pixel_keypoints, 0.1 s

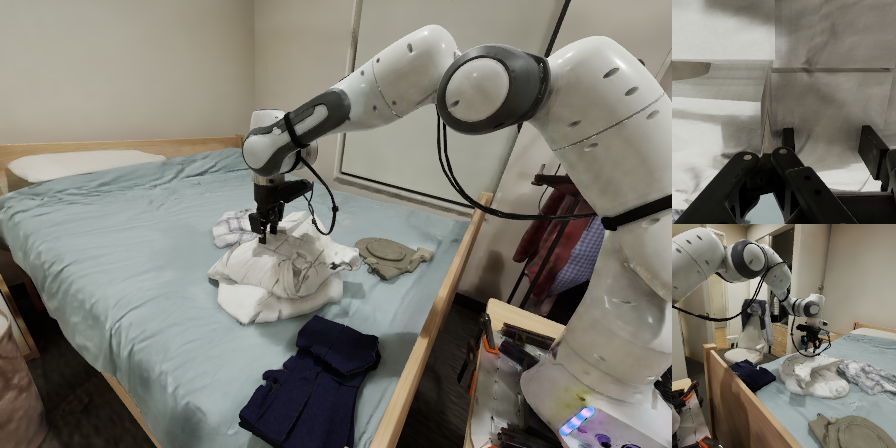R -201 39 769, -12 90 41, -36 35 -87, 51. Camera 519, 12 -91 -41

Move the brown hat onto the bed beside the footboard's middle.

R444434487450490480435499494
